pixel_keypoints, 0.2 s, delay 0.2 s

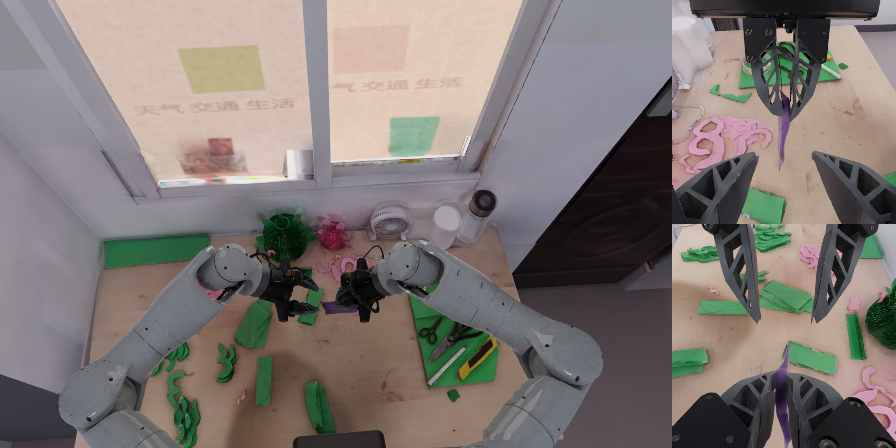R 12 185 1118, -61 40 69, -1 -87 49, 9. L -52 177 1107, 71 34 62, 1 87 -50, 44. Camera 1246, 0 -50 -87

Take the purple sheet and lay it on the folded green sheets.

R538592500505620502505609498 L450596519488636516487595519
